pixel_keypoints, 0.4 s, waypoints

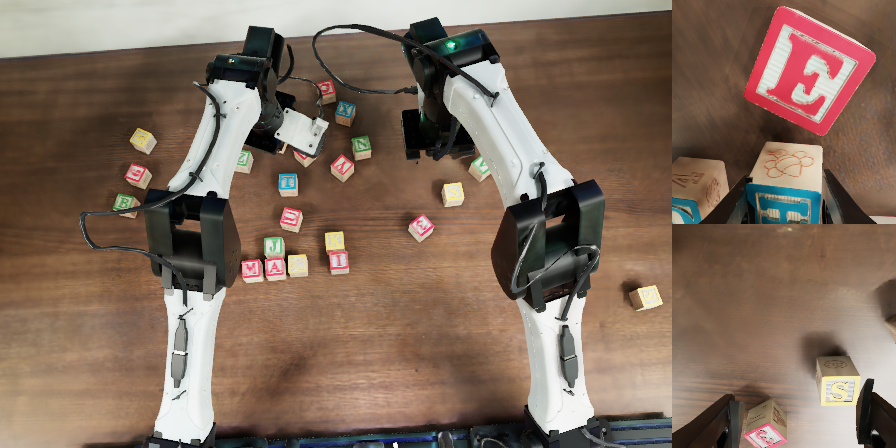R 156 -112 888, 5 35 94, 100 -9 -2, 58. L -104 -152 986, 10 18 98, -31 94 -14, 32. Camera 902, -4 -34 -94

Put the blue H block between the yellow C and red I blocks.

R607336500570399500622392500 L422315422437361435440345430
